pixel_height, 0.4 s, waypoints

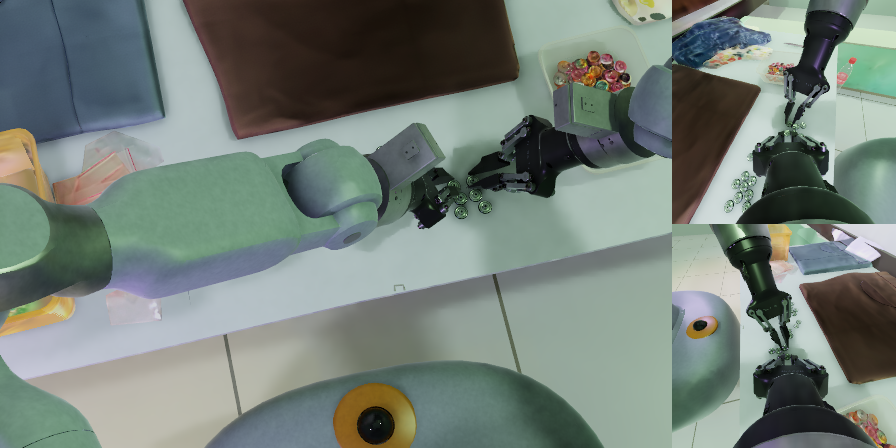R 166 1219 393, -58 82 0, 1 0 100, 14. L 138 1218 385, 49 82 29, 50 0 -87, 14. Camera 1229, 0 96 27, 100 0 0

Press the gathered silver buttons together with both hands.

R479173022500500500515 L451178023500500500515
